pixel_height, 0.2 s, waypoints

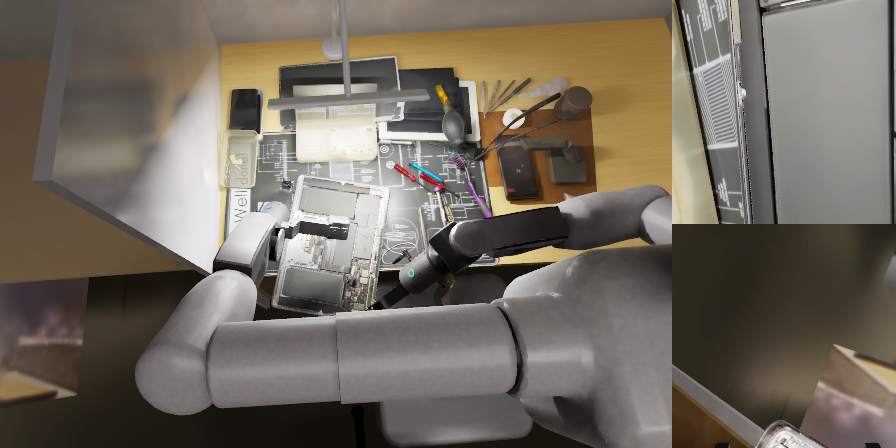R 66 873 64, -56 74 -37, -62 -67 -41, 70. L -105 889 360, 11 71 70, -14 71 -69, 0. Camera 899, 0 96 29, 100 0 0

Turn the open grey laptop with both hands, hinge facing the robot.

R364316029498501504500 L300184009501510498500
